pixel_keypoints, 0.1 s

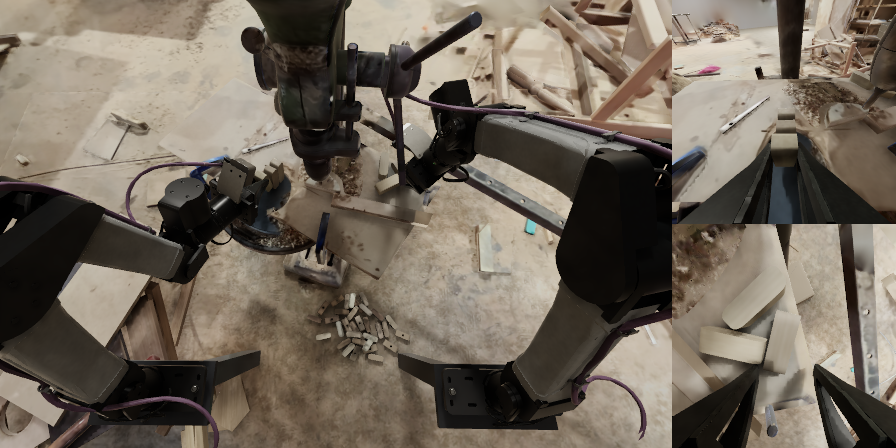R 181 -112 668, -18 14 97, 74 -63 23, 55. L -168 -93 631, 48 -61 63, 85 50 -16, 22. Camera 612, 1 -35 -94

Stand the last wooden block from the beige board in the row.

R604401510567443510587417507 L385489520430449522420439520
